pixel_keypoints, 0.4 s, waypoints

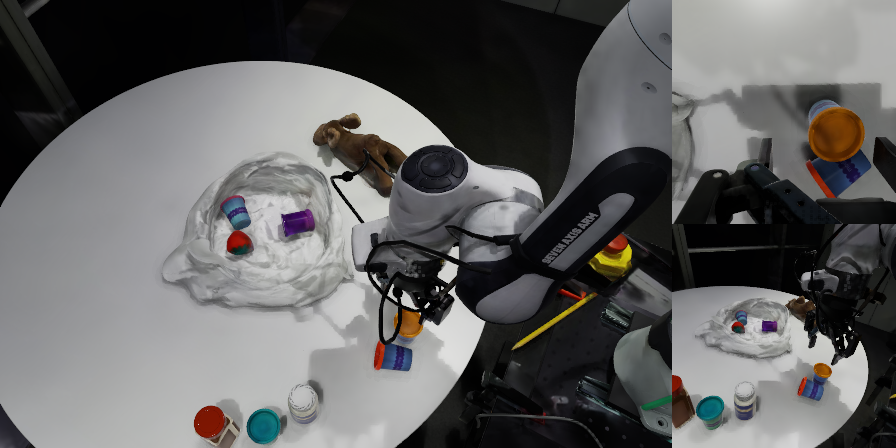R 111 130 839, 2 55 83, 73 56 -39, 77. Camera 866, 0 -55 -84

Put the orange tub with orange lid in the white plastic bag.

R584584495549608495600664496
